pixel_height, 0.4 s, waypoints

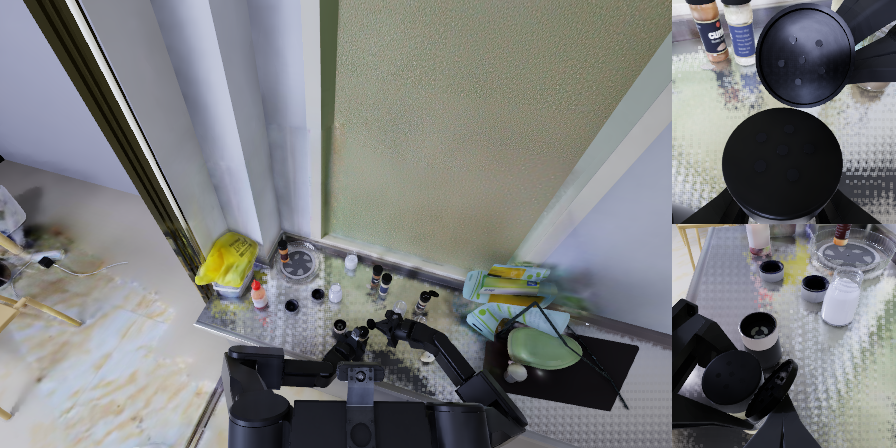R 169 1158 494, -81 44 39, 44 2 90, 0. L 129 1213 476, 60 40 69, 76 -1 -65, 37. Camera 1275, 2 77 64, 100 -3 0

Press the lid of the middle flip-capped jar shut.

R369328137498499492500 L363336061500500500487
